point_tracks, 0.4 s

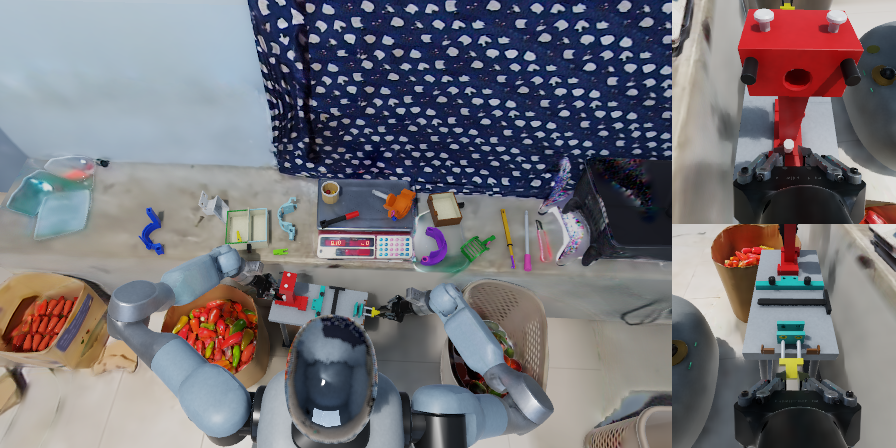R 151 323 1453, -64 31 70, 16 -84 51, 16. L -196 267 1465, 52 52 68, -16 84 -51, 20. Camera 1334, 0 -52 -85
0: (402.8, 307.9, 1.368)
1: (377.2, 318.0, 1.443)
2: (378.2, 308.6, 1.462)
10: (260.9, 283.7, 1.384)
11: (280.9, 302.5, 1.455)
12: (283.4, 292.2, 1.476)

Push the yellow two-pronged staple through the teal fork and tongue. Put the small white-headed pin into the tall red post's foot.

0: (402.8, 307.9, 1.368)
1: (377.3, 315.9, 1.447)
2: (377.9, 310.6, 1.458)
10: (253.8, 286.1, 1.314)
11: (276.8, 304.9, 1.385)
12: (277.7, 291.5, 1.412)
